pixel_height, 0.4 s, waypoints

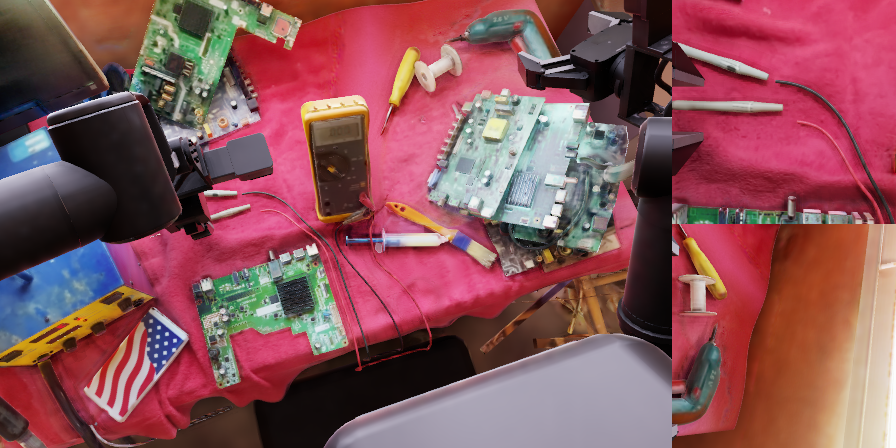R 277 598 410, -44 55 71, 85 0 52, 107. L -199 731 206, 0 100 1, 32 1 -95, 35. Camera 776, 0 97 26, 100 0 0

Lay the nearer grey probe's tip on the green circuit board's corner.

L200215035500502500501
